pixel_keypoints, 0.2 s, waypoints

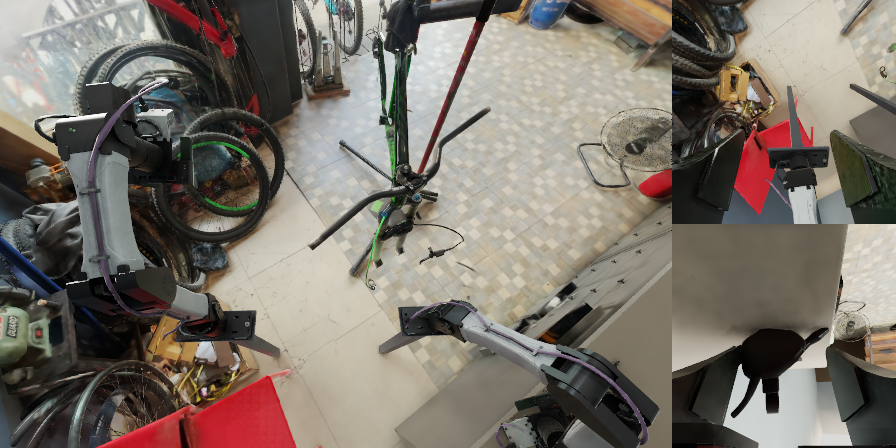R 609 529 838, 37 25 89, -32 -87 37, 87. L -375 -98 700, 0 0 100, 100 1 0, 87. Camera 1908, 1 -46 -89

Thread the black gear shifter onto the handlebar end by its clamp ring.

R734808502734821496709756502 L307425500
